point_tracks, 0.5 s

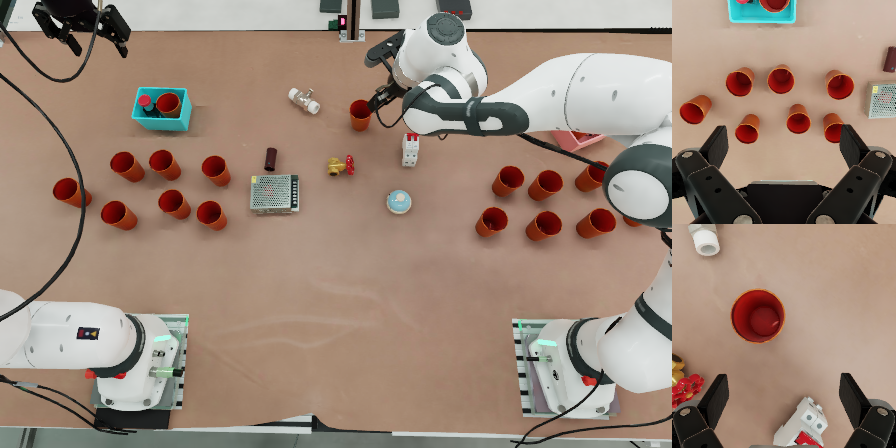R 134 -326 1064, -19 6 98, 81 -55 19, 88. L -467 -339 804, -2 39 92, 100 4 0, 89. Camera 1061, -1 -32 -95
0: (402.6, 82.8, 0.946)
1: (370.4, 111.2, 1.054)
2: (402.7, 91.1, 1.074)
10: (67.5, 0.5, 0.694)
11: (130.2, 55.8, 0.805)
12: (75.9, 53.6, 0.804)

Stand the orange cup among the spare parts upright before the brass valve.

0: (377.4, 89.4, 1.003)
1: (348.5, 114.6, 1.110)
2: (378.9, 94.4, 1.130)
